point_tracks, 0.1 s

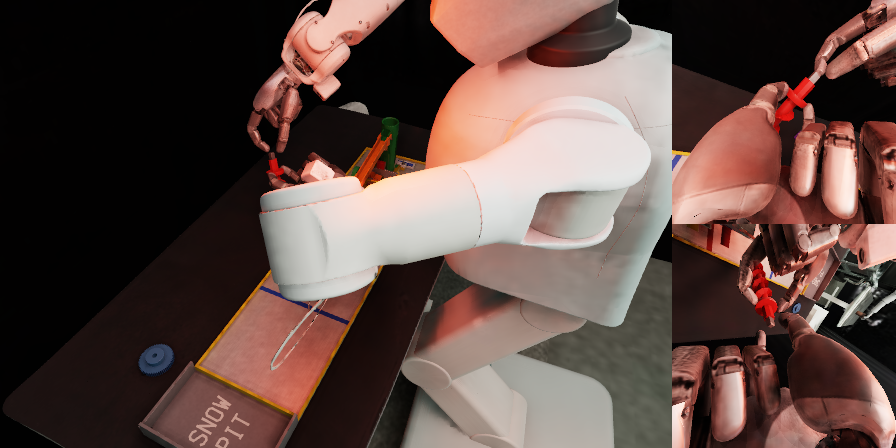R -127 -157 924, 5 97 22, 73 12 -67, 30, tips -54 -73 197, -50 -112 198, -28 -77 96, -8 -81 90, 9 -89 81. L -118 -108 934, -84 -49 25, 46 -39 80, 34, tips -54 72 196, -53 115 196, -29 79 95, -10 81 92, 9 87 82. Camera 765, 0 -73 -68
0: (269.2, 85.7, 0.897)
1: (266.2, 146.9, 0.941)
2: (281.9, 146.9, 0.907)
3: (-0.054, -0.073, 0.197)
4: (-0.050, -0.112, 0.198)
5: (-0.028, -0.077, 0.096)
6: (-0.008, -0.081, 0.090)
7: (0.009, -0.089, 0.081)
10: (327.1, 199.4, 0.904)
11: (285.8, 168.2, 0.955)
12: (271.2, 175.8, 0.912)
13: (-0.054, 0.072, 0.196)
14: (-0.053, 0.115, 0.196)
15: (-0.029, 0.079, 0.095)
16: (-0.010, 0.081, 0.092)
17: (0.009, 0.087, 0.082)

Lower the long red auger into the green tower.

0: (269.0, 89.3, 0.898)
1: (265.9, 150.3, 0.942)
2: (282.2, 150.4, 0.907)
10: (327.0, 199.4, 0.904)
11: (281.3, 170.5, 0.942)
12: (275.8, 173.3, 0.926)
13: (-0.054, 0.071, 0.196)
17: (0.009, 0.088, 0.082)
